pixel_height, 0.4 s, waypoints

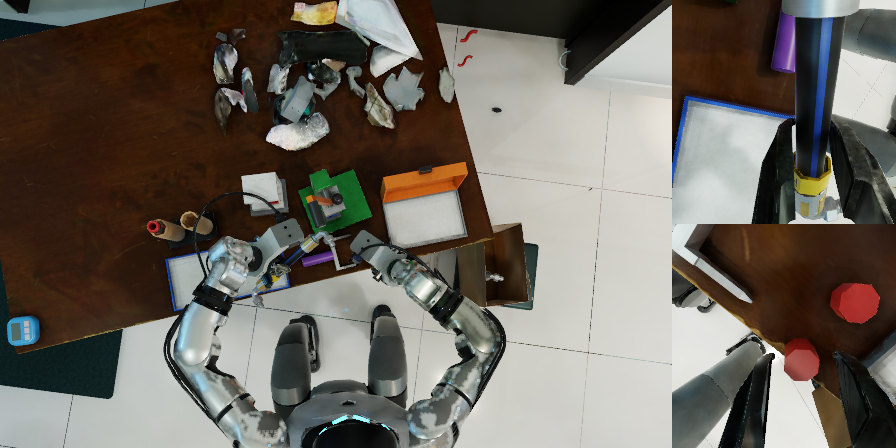R 99 1169 36, -28 94 21, 60 0 80, 36. L -107 1105 25, 51 85 -10, 46 -37 -81, 18. Camera 1189, 0 99 10, 100 0 0

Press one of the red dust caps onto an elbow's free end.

R379262014499500500501 L285266084500500500482
